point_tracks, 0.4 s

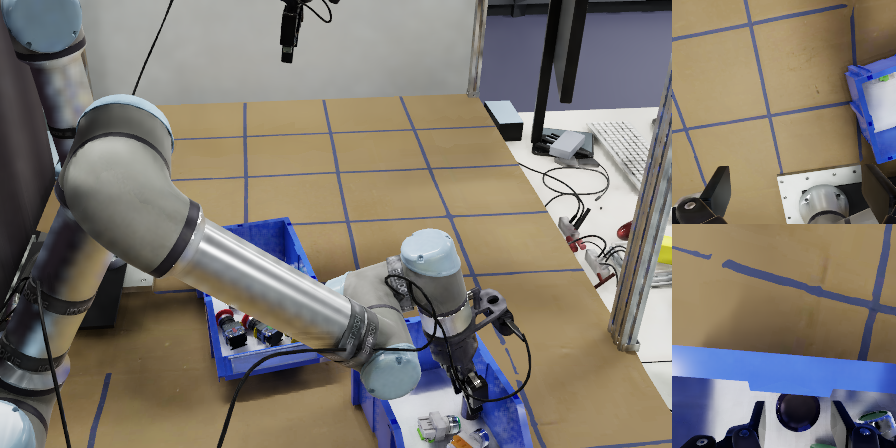R 212 278 1294, 27 78 57, 36 46 -81, 48. L -91 -332 1589, -11 83 55, -6 54 -84, 88. Camera 990, 0 -85 -53
0: (453.8, 345.6, 1.226)
1: (457.8, 384.1, 1.322)
2: (478.8, 411.4, 1.266)
10: (294.5, -5.0, 1.524)
11: (286.4, 65.4, 1.544)
12: (292.4, 45.4, 1.634)

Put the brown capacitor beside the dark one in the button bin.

0: (455.3, 351.0, 1.233)
1: (465.2, 396.5, 1.313)
2: (473.8, 407.7, 1.290)
10: (294.6, -5.0, 1.524)
11: (286.5, 65.4, 1.544)
12: (292.5, 45.3, 1.634)
